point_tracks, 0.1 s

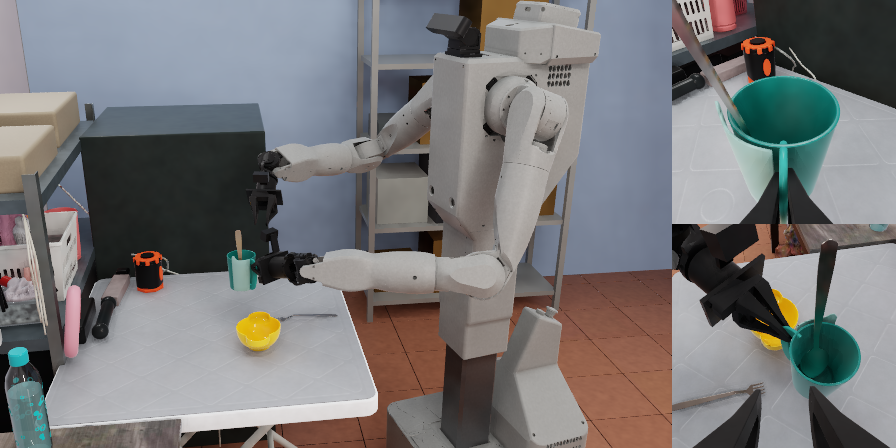R -212 -9 1951, -6 80 -59, -100 -2 7, 30. L -221 117 1878, -71 3 70, 68 -24 70, 5. Camera 931, 0 -94 -34
0: (266.1, 188.3, 2.022)
1: (269.8, 221.1, 1.949)
2: (252.5, 220.7, 1.952)
10: (284.0, 267.7, 1.794)
11: (258.4, 265.6, 1.887)
12: (251.5, 268.1, 1.870)

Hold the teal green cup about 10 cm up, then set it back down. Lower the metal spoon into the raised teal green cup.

0: (265.9, 188.2, 2.024)
1: (269.9, 221.0, 1.951)
2: (252.3, 220.8, 1.954)
10: (295.8, 267.4, 1.839)
11: (263.1, 268.8, 1.912)
12: (258.8, 271.3, 1.895)
